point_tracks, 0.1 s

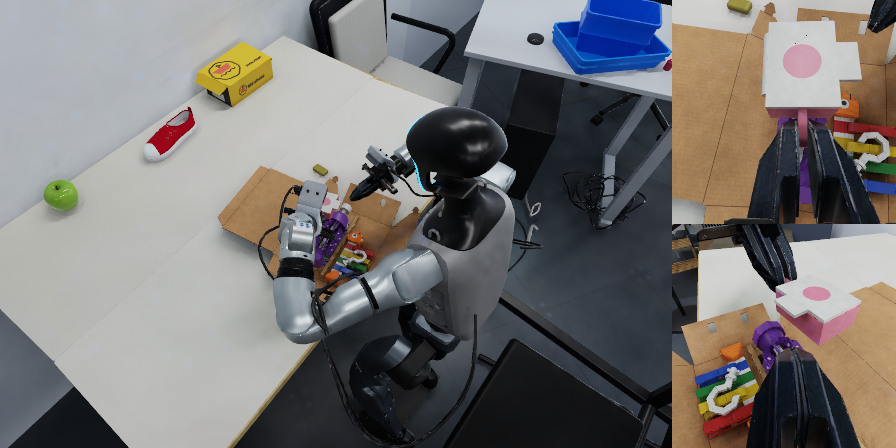R 41 -61 1047, -80 60 -11, -56 -66 50, 0. L -35 -12 1019, 25 -15 96, 94 26 -21, 5. Camera 958, 0 -59 -81
0: (395.7, 166.0, 1.060)
1: (356.9, 199.6, 1.042)
2: (351.7, 194.1, 1.052)
10: (302.6, 227.1, 0.905)
11: (325.3, 219.9, 1.017)
12: (314.7, 217.1, 1.022)

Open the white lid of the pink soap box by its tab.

0: (395.8, 166.0, 1.060)
1: (356.9, 199.6, 1.041)
2: (351.7, 194.1, 1.051)
10: (303.3, 225.2, 0.903)
11: (325.1, 218.3, 1.015)
12: (316.6, 215.9, 1.019)
